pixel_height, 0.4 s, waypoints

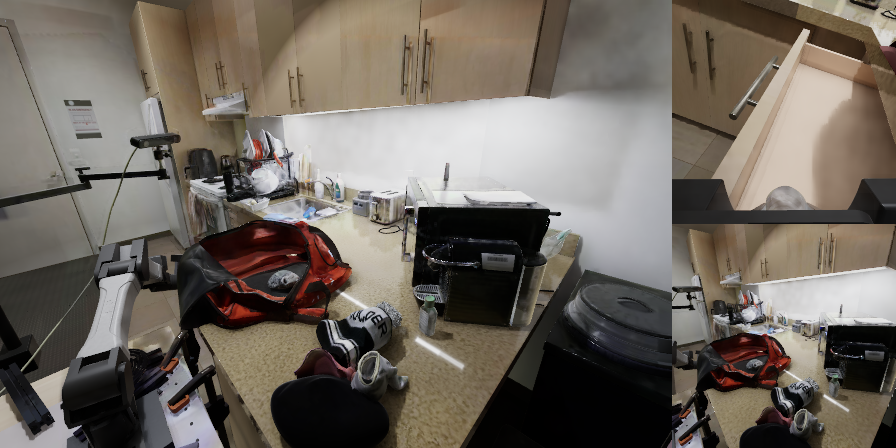R -539 601 916, 57 38 73, 82 -22 -52, 31. Camera 689, -1 35 94, 100 4 0

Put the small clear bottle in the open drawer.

R208289091505504501487
